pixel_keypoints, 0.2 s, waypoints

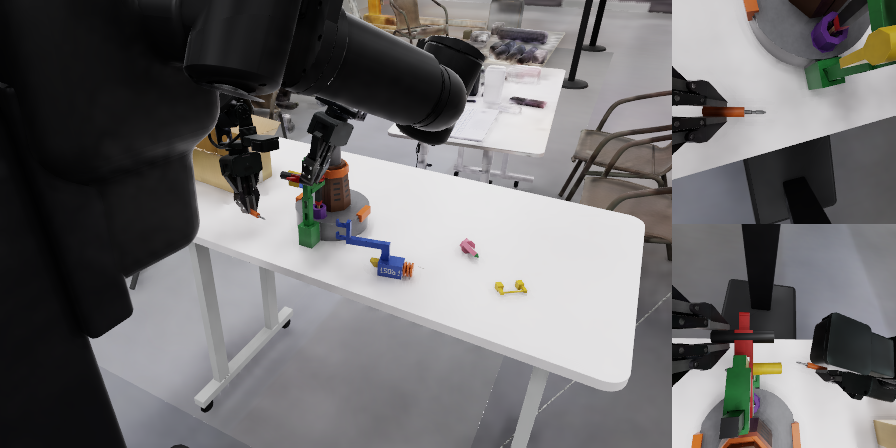R -48 -98 998, -39 87 31, 46 -11 88, 16. L -202 -42 1161, 12 95 28, -70 28 -66, 12. Camera 631, -1 -85 -52

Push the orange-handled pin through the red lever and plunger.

R499343500473427507478426493 L420370498424450495430447490
